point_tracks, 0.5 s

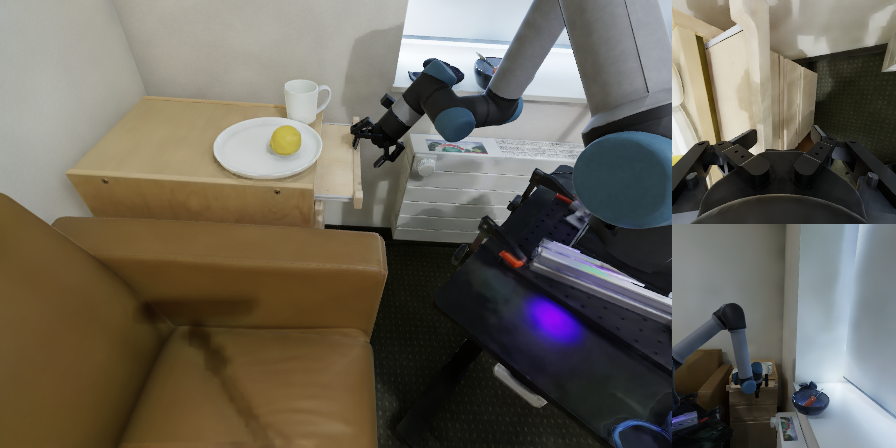R 79 -192 929, -59 56 59, 81 42 41, 85. Camera 503, 6 -70 -72
0: (392.6, 126.2, 0.859)
1: (349.2, 147.4, 0.908)
2: (377.5, 166.0, 0.951)

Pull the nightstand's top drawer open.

0: (407.6, 126.8, 0.860)
1: (363.5, 147.9, 0.909)
2: (391.2, 166.4, 0.952)
